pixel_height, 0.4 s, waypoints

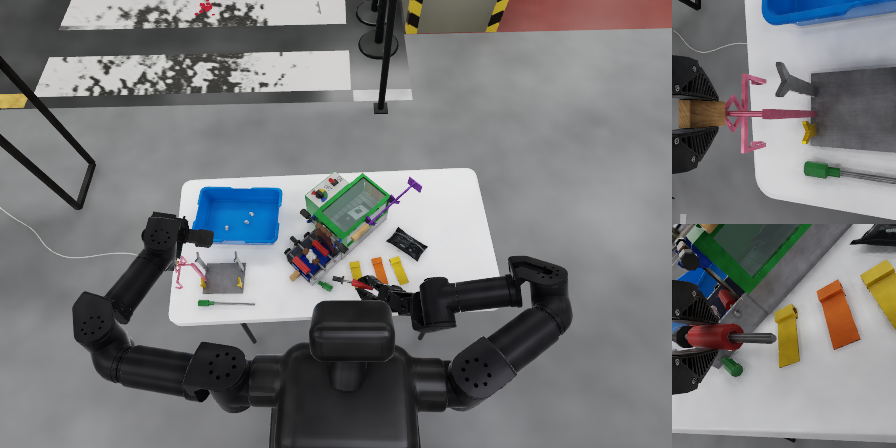R 76 1236 434, -52 67 53, -20 50 -84, 24. L -546 1191 502, -37 93 0, 1 0 -100, 26. Camera 1377, -1 88 47, 100 1 0

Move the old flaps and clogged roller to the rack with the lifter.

R362285141500500500487 L171260195500500500486
